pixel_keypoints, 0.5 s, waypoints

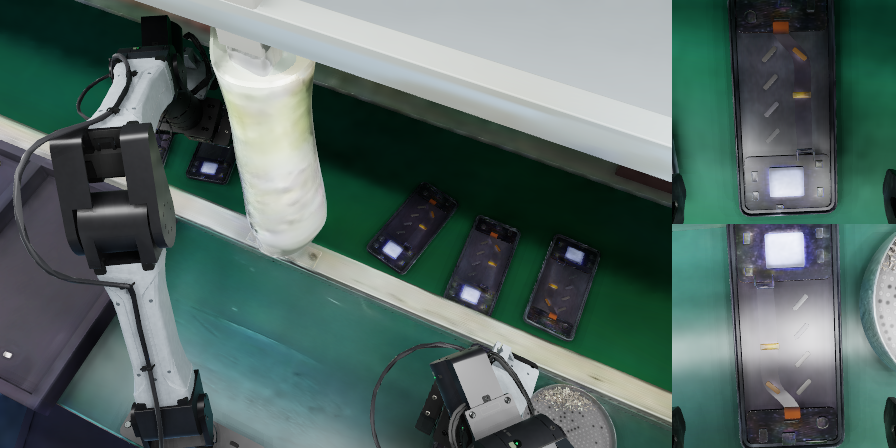R 184 258 716, 15 19 97, 89 39 -22, 98. L -229 -159 948, 9 16 98, 97 20 -12, 98. Camera 825, 0 -49 -87

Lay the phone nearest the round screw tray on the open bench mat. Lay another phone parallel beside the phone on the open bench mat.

R651821500599767500685829497 L349322520404371518341354517
